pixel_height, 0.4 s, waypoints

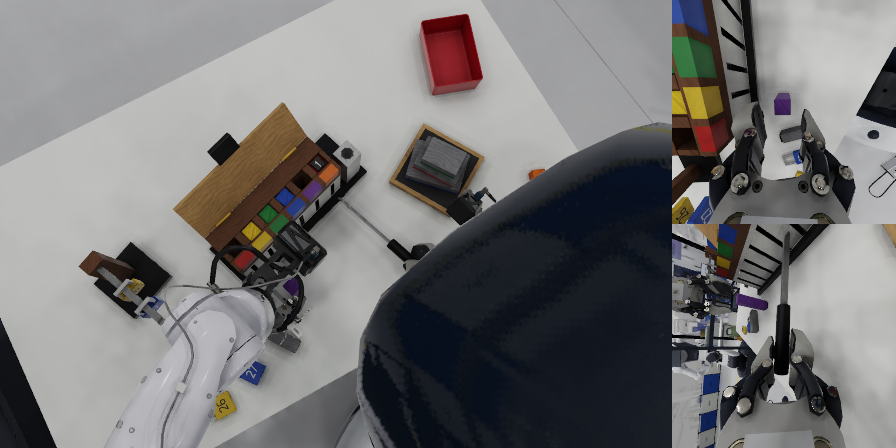R 121 971 124, -92 37 10, 38 83 42, 18. L -73 927 79, 29 90 32, 73 1 -68, 45. Camera 1023, 0 98 19, 100 0 0

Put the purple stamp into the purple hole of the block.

R412264052500500500482 L292287077499499500455
